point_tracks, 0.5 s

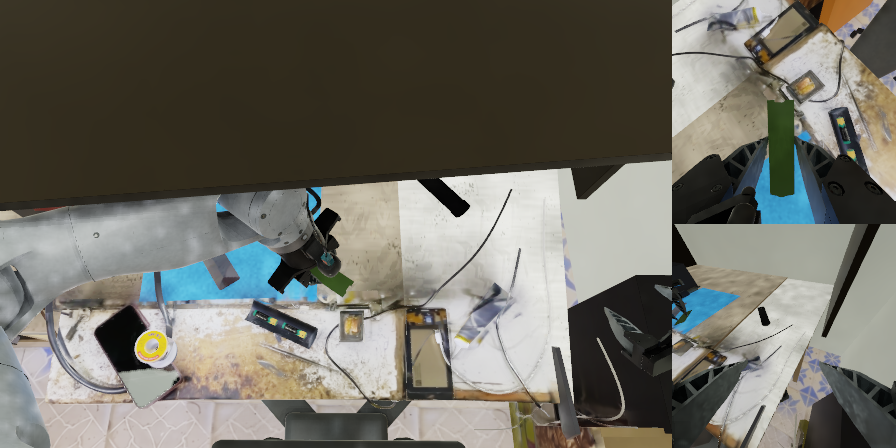R 407 106 664, -31 -45 84, 93 -34 16, 82. L -23 75 796, 30 44 84, -60 78 -19, 31. Camera 837, 0 -38 -93
0: (722.9, 363.3, 0.563)
1: (605.4, 316.0, 0.656)
2: (668.3, 288.6, 0.672)
10: (294.0, 239.7, 0.694)
11: (312.0, 283.1, 0.791)
12: (331.1, 258.1, 0.801)

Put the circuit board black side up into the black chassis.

10: (258.1, 255.3, 0.661)
11: (295.5, 296.9, 0.752)
12: (305.6, 267.4, 0.766)
